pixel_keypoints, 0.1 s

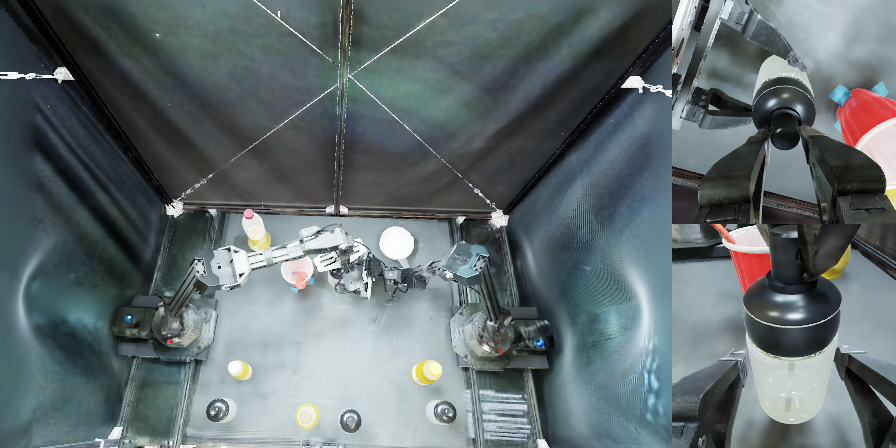R 9 163 1248, -98 -4 18, 12 -89 43, 62. L 7 125 1181, -2 43 90, -90 39 -20, 22. Camera 1250, 2 -44 -90

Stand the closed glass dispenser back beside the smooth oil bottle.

R539578499501588502504560496 L502541502492568499510556503
